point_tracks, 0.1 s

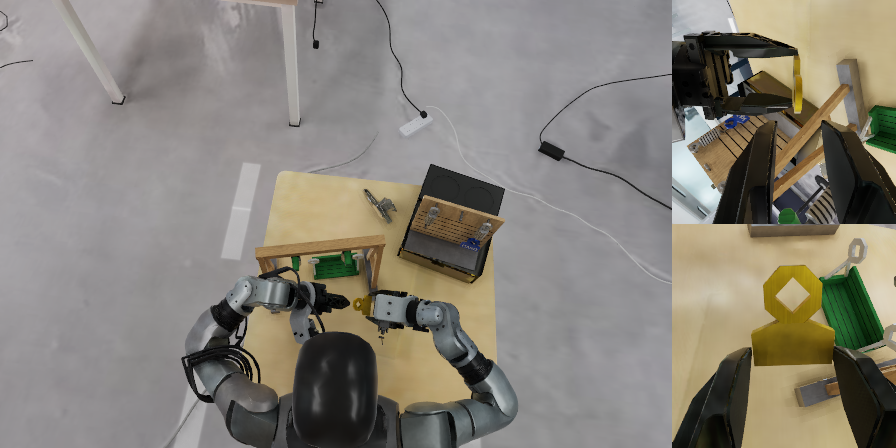R 80 183 950, -73 2 68, 17 -97 20, 43. L 10 165 901, 73 22 65, -67 3 74, 25. Camera 1073, 2 -42 -91
0: (418.5, 312.9, 0.868)
1: (369.9, 320.5, 0.943)
2: (374.1, 292.0, 0.956)
10: (295.9, 296.1, 0.823)
11: (333.7, 301.0, 0.918)
12: (348.1, 303.2, 0.884)

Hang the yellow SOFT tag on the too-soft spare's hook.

0: (417.6, 312.5, 0.866)
1: (370.1, 310.1, 0.945)
2: (371.4, 301.1, 0.949)
10: (296.0, 295.8, 0.823)
11: (333.8, 300.6, 0.917)
12: (347.9, 302.8, 0.885)
